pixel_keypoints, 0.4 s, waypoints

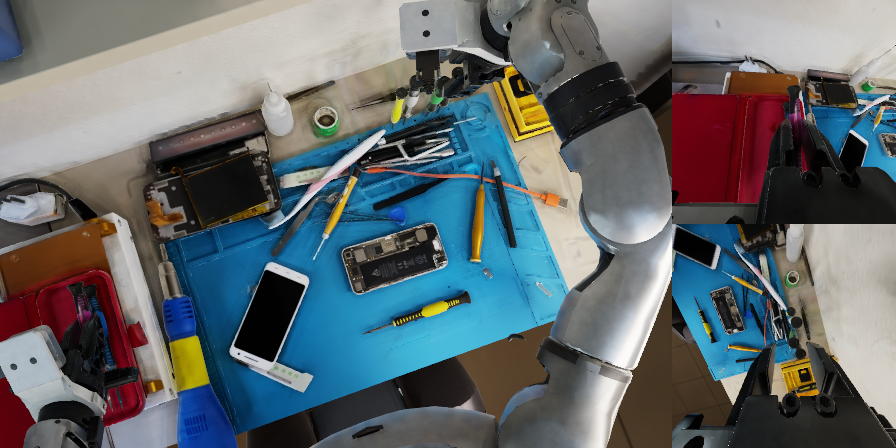R 115 -155 724, -30 19 94, -4 -98 19, 35. L -260 104 727, -9 -66 74, 95 -27 -13, 11. Camera 867, 0 -17 -99

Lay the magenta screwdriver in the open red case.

R669194504614313505612233505 L220800498251649502234658500
